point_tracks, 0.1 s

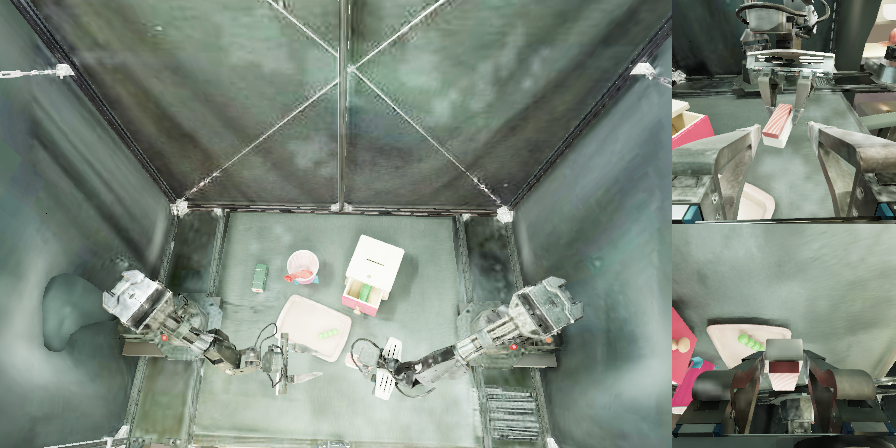R 84 395 1059, -55 20 81, -31 85 -43, 33. L -47 366 993, 99 6 12, -1 92 -40, 40. Camera 1237, 0 -44 -90
0: (395.1, 369.4, 0.962)
1: (368.8, 355.4, 1.070)
2: (363.5, 374.5, 1.047)
10: (272.1, 362.6, 0.979)
11: (318.0, 375.5, 0.981)
12: (318.5, 351.4, 1.005)

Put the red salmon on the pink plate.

0: (397.9, 366.4, 0.961)
1: (367.3, 358.4, 1.060)
2: (365.6, 373.7, 1.042)
10: (283.4, 362.7, 0.970)
11: (328.6, 375.6, 0.988)
12: (328.6, 351.4, 1.013)
